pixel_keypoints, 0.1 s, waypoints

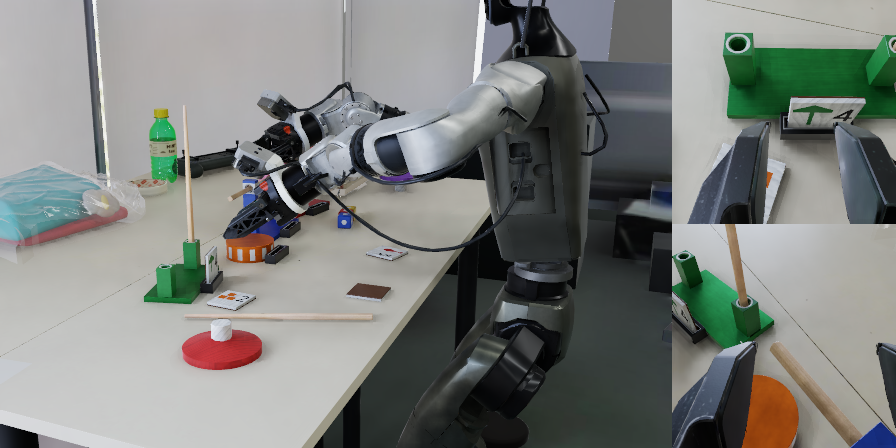R -143 -95 1285, -77 48 -42, -58 -25 78, 52. L -139 7 1094, -80 52 30, 15 -31 94, 28. Camera 400, 0 -96 -27

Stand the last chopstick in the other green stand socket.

R470363500424418499400404502 L458447473400530474392549468
